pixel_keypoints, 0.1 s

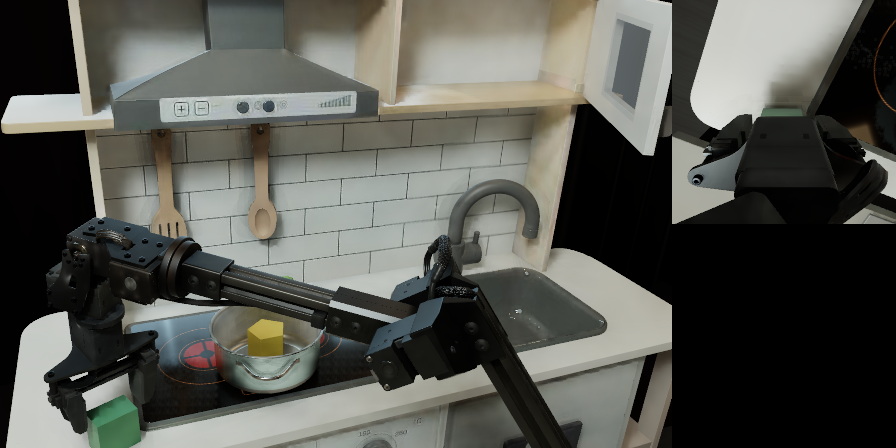R -203 158 561, -8 89 45, 71 -26 65, 50. Camera 417, 3 -92 -39

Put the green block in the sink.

R265602506237798503314742507
